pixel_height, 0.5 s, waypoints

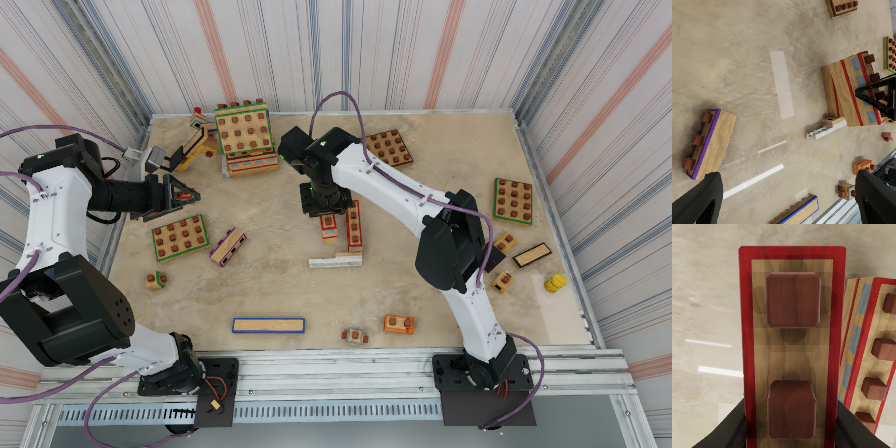R -29 719 442, -3 99 16, 99 1 15, 31. L -307 628 410, 66 67 35, 74 -65 -14, 69. Camera 845, -1 87 49, 100 1 0

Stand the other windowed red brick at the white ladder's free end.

R312215099513519502469 L186201217500500500501
